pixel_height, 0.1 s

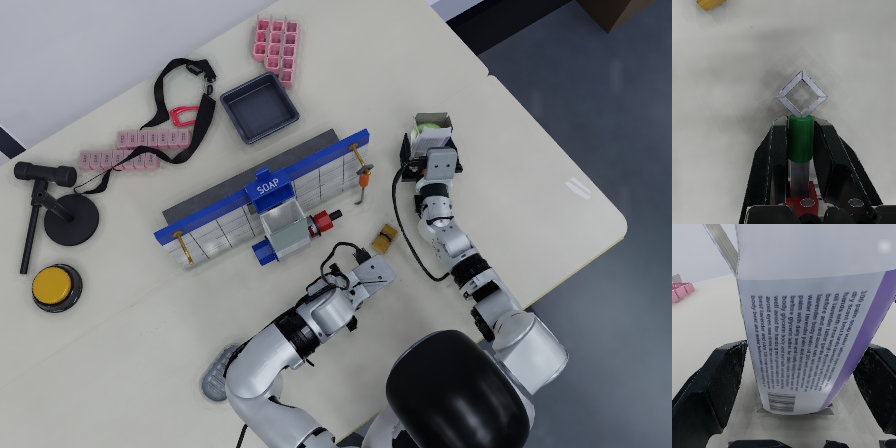R 165 1094 496, -7 13 99, 100 8 6, 69. L 32 1111 207, 25 95 16, 53 1 -85, 15. Camera 1139, 0 96 29, 100 0 0

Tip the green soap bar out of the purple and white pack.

R426139045500500500492 L353298028500500500485
